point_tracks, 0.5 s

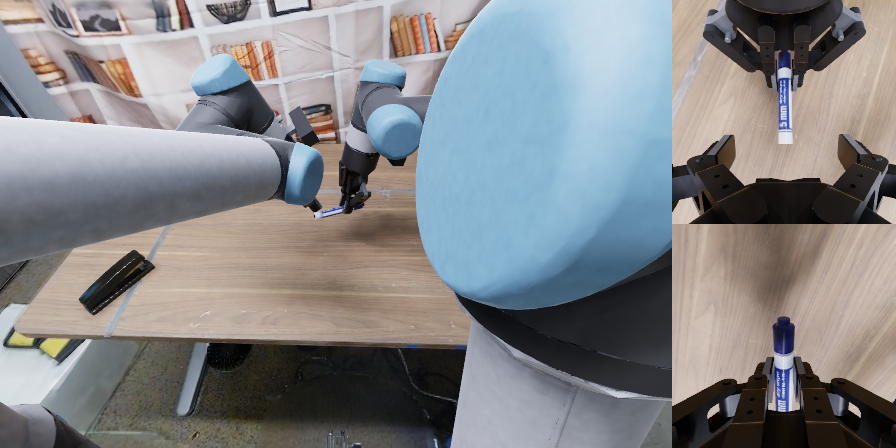R 25 -47 728, -20 73 66, 33 68 -65, 16. L -54 -65 670, 41 52 75, 32 69 -65, 85. Camera 633, -1 -69 -73
0: (359.8, 158.8, 0.649)
1: (344.2, 198.7, 0.740)
2: (349.6, 208.6, 0.717)
10: (279.9, 155.2, 0.580)
11: (317.7, 209.8, 0.635)
12: (304.4, 179.0, 0.704)

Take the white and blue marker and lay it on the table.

0: (359.9, 158.5, 0.649)
1: (345.3, 200.5, 0.734)
2: (348.4, 206.1, 0.721)
10: (284.3, 160.6, 0.592)
11: (318.3, 207.5, 0.660)
12: (309.7, 188.8, 0.703)
